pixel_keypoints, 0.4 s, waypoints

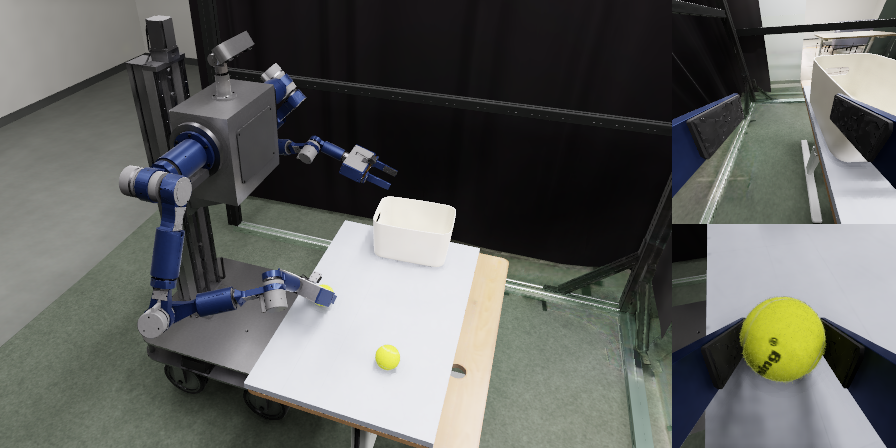R -38 214 1594, 41 27 87, 82 31 -48, 62. L 196 -164 1915, 89 45 -8, -35 56 -75, 86. Camera 1112, 0 -83 -56

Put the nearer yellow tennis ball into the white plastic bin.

R470590494482596488493603500 L524411500
